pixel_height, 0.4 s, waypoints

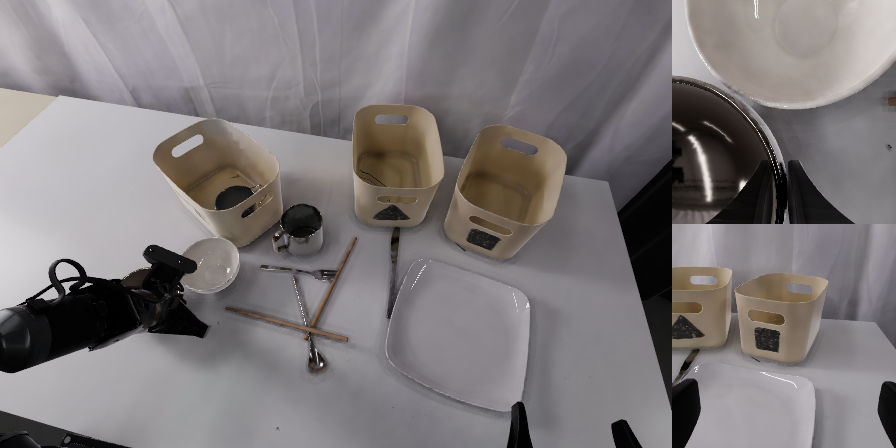R 258 449 45, 17 12 98, 99 -3 -17, 100. L -278 586 236, -9 91 40, 91 23 -34, 8. Camera 641, 0 82 58, 100 0 0

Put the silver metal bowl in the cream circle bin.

L169302080500500500492
